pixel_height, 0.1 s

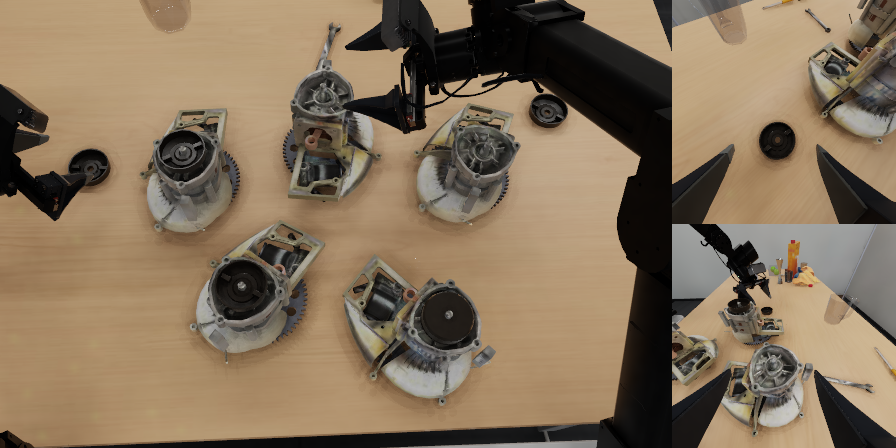R 33 560 458, -93 36 5, 5 1 100, 87. L -353 651 392, 49 65 58, 77 0 -64, 86. Camera 709, 1 91 42, 100 -1 0

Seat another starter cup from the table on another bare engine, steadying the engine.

R345085135500502500501 L072161041500500499492
